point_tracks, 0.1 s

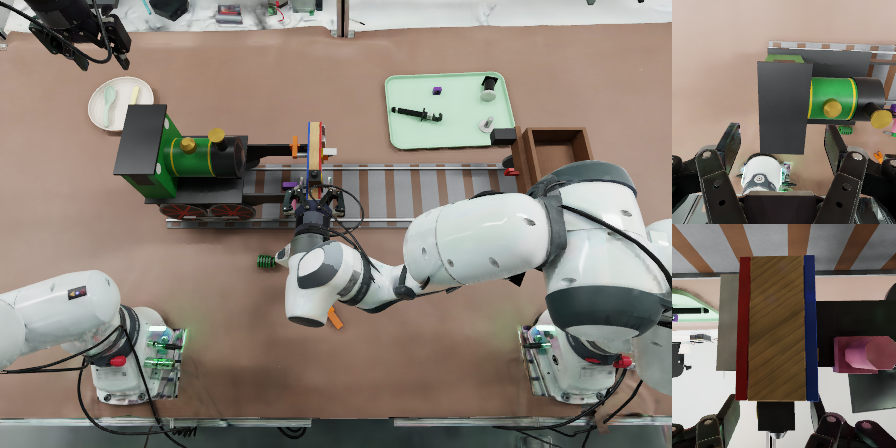R -49 -100 941, 2 -81 59, -100 0 4, 60. L -426 -293 738, 1 36 93, 100 -3 0, 70. Camera 1039, -1 -35 -94
0: (312.3, 222.6, 0.870)
1: (332.1, 181.5, 0.939)
2: (298.5, 181.6, 0.942)
10: (64.3, 10.1, 0.626)
11: (130.4, 64.9, 0.738)
12: (81.8, 66.4, 0.738)

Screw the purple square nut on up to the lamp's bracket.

0: (312.4, 223.4, 0.869)
1: (332.3, 182.2, 0.938)
2: (298.3, 182.4, 0.941)
10: (64.3, 10.2, 0.626)
11: (130.5, 65.0, 0.738)
12: (81.7, 66.5, 0.737)
